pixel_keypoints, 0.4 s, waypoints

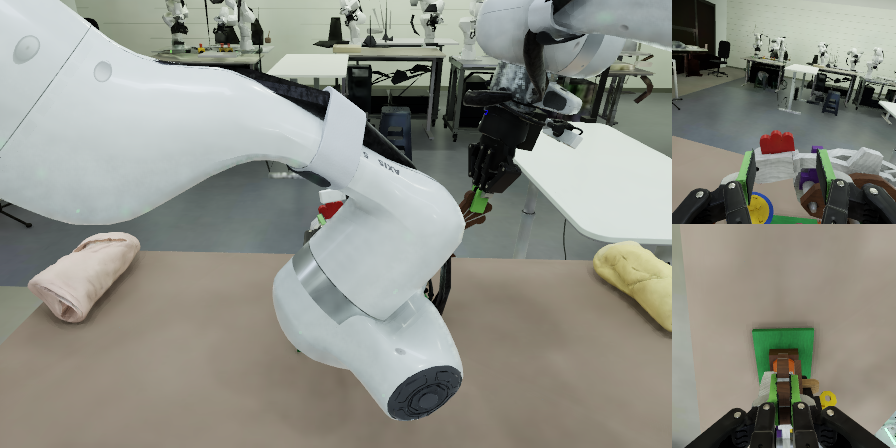R 238 -37 782, -18 89 42, 18 45 -87, 11. L 11 -10 686, -19 -47 86, 97 -22 9, 58. Camera 541, 0 -89 -45

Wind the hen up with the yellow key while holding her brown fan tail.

R664362501638462495643470507 L573570444574512471515488434
